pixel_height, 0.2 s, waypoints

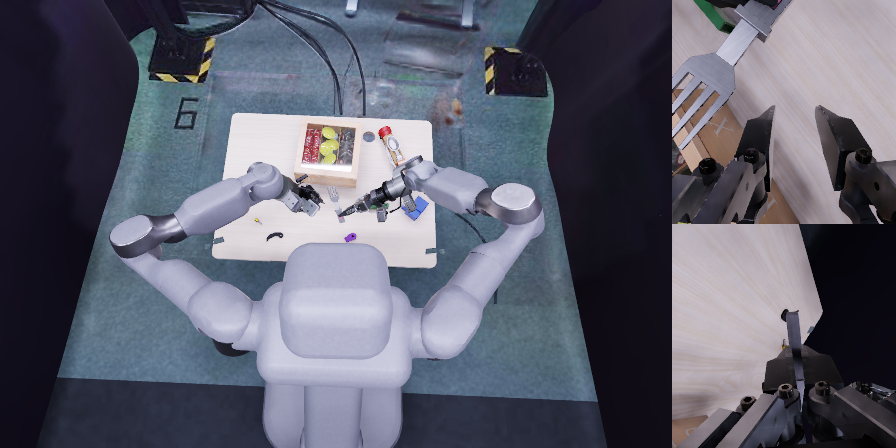R 22 1256 433, -83 50 -26, -25 -74 -63, 8. L -50 1250 464, 48 87 9, -62 41 -66, 27. Camera 1374, 0 95 30, 100 0 0

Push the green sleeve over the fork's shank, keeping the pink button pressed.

R348214126502500501492 L324204121494492496501
